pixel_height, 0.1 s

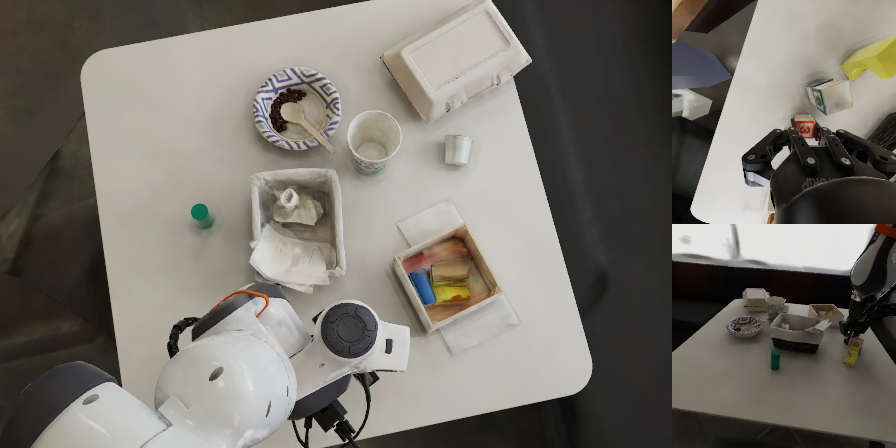R 16 1293 107, 0 100 0, -62 0 79, 31. Camera 1311, 0 97 24, 100 0 0

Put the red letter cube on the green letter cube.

R344354019499500500485
